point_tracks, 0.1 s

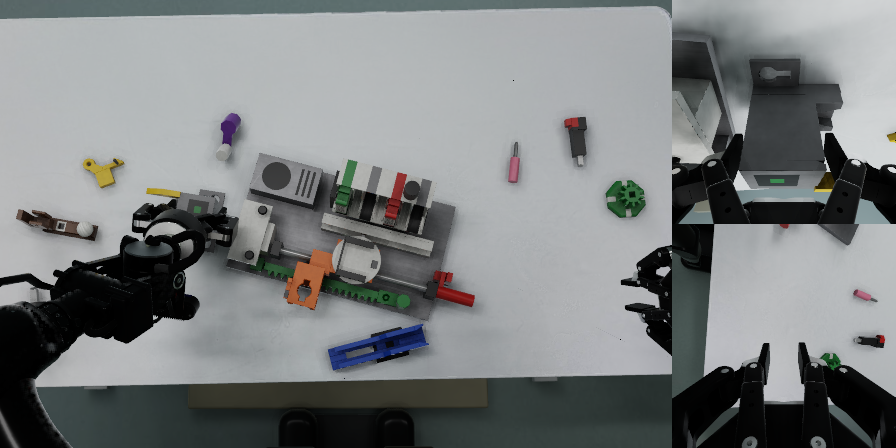R 389 92 1063, -26 -1 97, -16 -99 -6, 31. L -206 -21 1226, 8 -30 95, -99 -16 3, 74. Camera 1243, 0 -21 -98
0: (698.0, 304.5, 0.947)
1: (637.4, 313.6, 1.065)
2: (631.9, 275.3, 1.062)
10: (177.4, 235.4, 1.112)
11: (167.8, 205.0, 1.227)
12: (229.3, 215.1, 1.224)

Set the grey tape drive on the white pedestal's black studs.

0: (697.9, 304.6, 0.947)
1: (637.3, 313.8, 1.065)
2: (631.8, 275.2, 1.062)
10: (177.9, 235.4, 1.112)
11: (181.6, 207.0, 1.226)
12: (216.5, 212.8, 1.225)
